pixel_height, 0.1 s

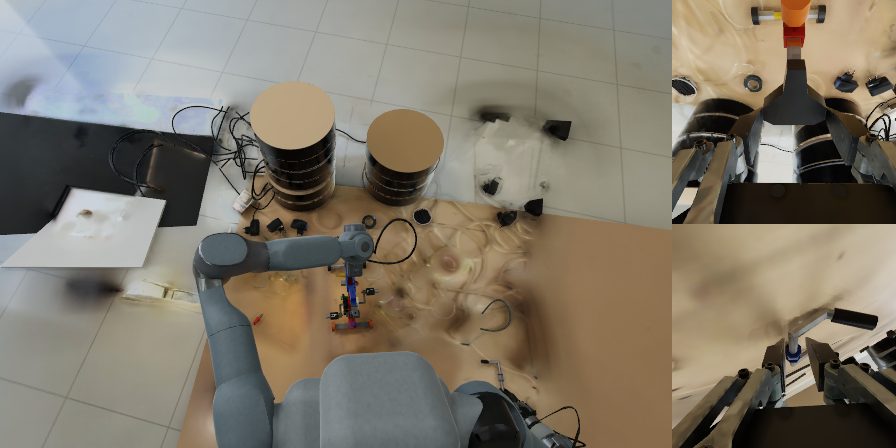R 596 1500 -5, -28 64 72, -91 -41 1, 21. L 38 1216 466, -3 91 41, -100 0 -7, 55. Camera 1517, 0 92 40, 100 0 0

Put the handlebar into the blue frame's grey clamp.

R504391015499500500496 L349241300500500500459
